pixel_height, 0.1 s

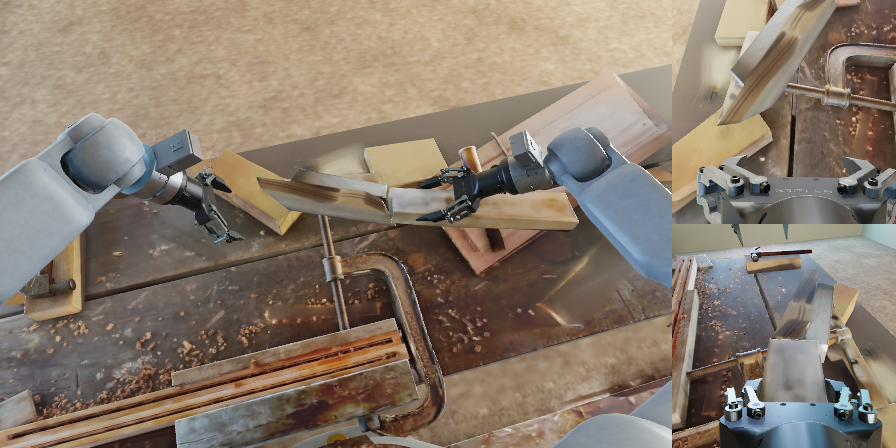R 168 771 455, -81 58 2, 2 -1 100, 67. L -187 728 405, 39 90 19, 31 7 -95, 102. Camera 965, 0 88 47, 100 0 0

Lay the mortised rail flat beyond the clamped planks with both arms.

R405204200502483501459 L250214237498509503501
